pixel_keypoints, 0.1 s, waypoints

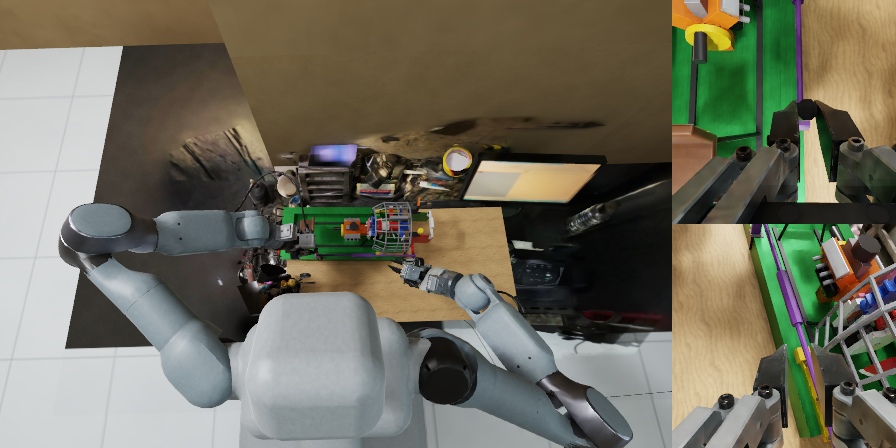R 179 129 1172, -63 -18 76, 23 -97 -4, 17. L -67 88 1186, 54 25 81, -1 96 -29, 12. Camera 1460, -1 -29 -96

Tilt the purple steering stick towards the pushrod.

R584574500553570500557549500 L455530501478544502478536499
